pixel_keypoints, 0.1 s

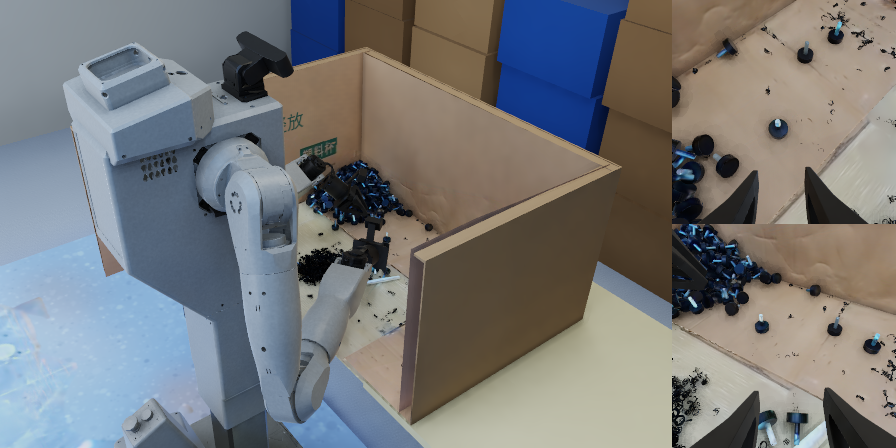R 124 66 2007, 37 -20 91, 92 21 -33, 39. L 86 -42 2176, 75 59 29, -13 56 -82, 29. Camera 1305, 0 -83 -56

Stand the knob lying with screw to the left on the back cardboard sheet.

R527558504529543505551549505 L498443502526486500528471503
